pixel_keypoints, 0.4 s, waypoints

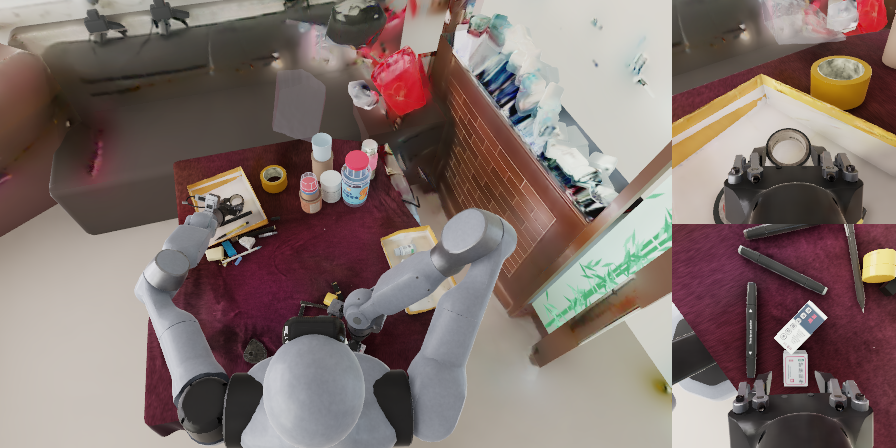R 63 375 1247, -1 55 83, 39 -76 51, 56. L -390 -89 1586, 18 -33 93, 96 28 -8, 55. Camera 1313, 0 -54 -84

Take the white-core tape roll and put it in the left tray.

R523661501517696503525666499 L388481504408470504394463503
